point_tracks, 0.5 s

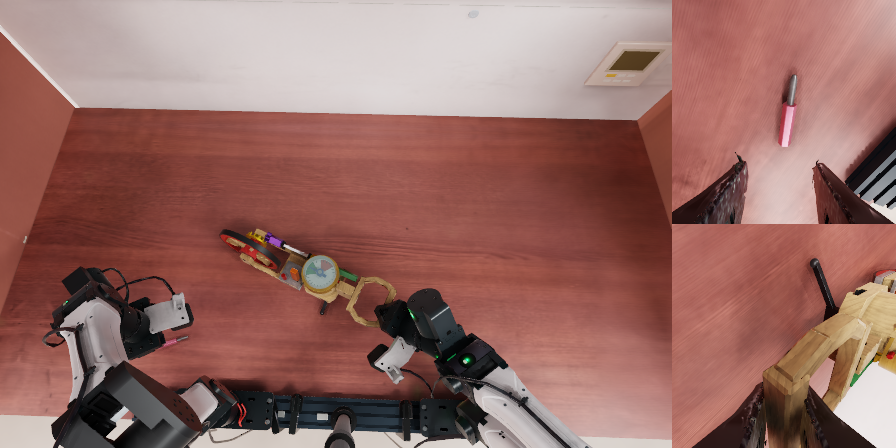R 96 183 831, -51 -12 85, -68 -55 -49, 18. L -373 231 834, 2 43 90, 42 82 -39, 38. Camera 934, -1 -38 -93
0: (422.8, 333.4, 0.729)
1: (388.2, 316.9, 0.841)
2: (376.7, 308.7, 0.822)
10: (128.0, 323.8, 0.725)
11: (159.5, 348.8, 0.822)
12: (152.8, 322.7, 0.845)

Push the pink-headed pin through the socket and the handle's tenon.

0: (422.9, 333.4, 0.729)
1: (385.5, 315.0, 0.836)
2: (379.5, 310.7, 0.826)
10: (129.4, 328.6, 0.743)
11: (160.4, 351.7, 0.841)
12: (154.2, 326.5, 0.863)
